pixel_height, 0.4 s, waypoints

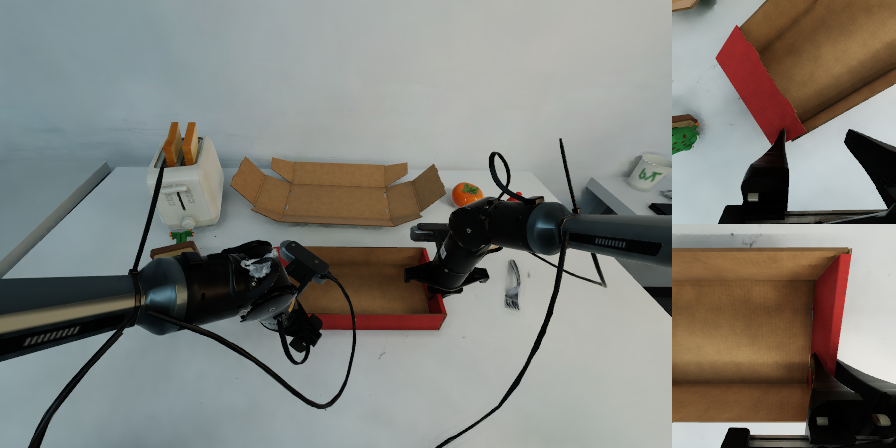R 203 473 316, 1 99 13, 100 -1 0, 8. L -77 445 243, -2 95 32, 81 20 -55, 76. Camera 512, 1 68 73, 100 -2 0

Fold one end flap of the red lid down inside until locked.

R434293039500501500492 L286303082481472478523
